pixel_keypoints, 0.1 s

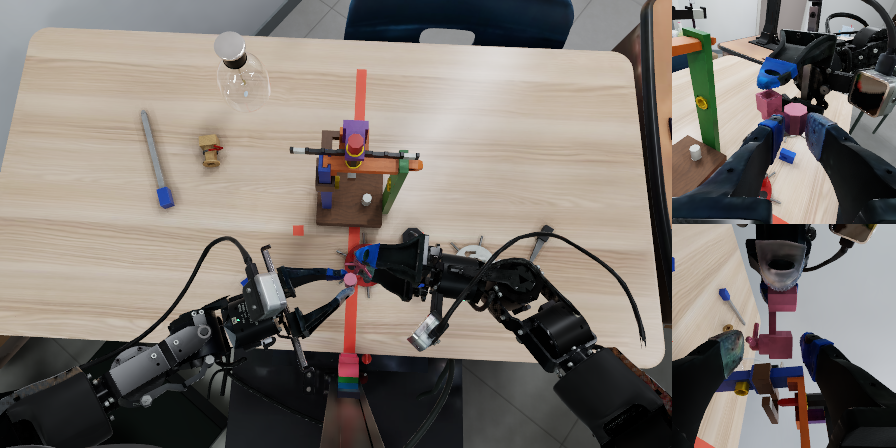R 31 49 564, -99 -16 5, 1 -37 -93, 42. L 13 75 547, 93 -34 10, 36 87 -35, 16. Camera 762, 0 -22 -98

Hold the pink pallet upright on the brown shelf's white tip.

R616577501523566505527543498 L421639500513598505507576495
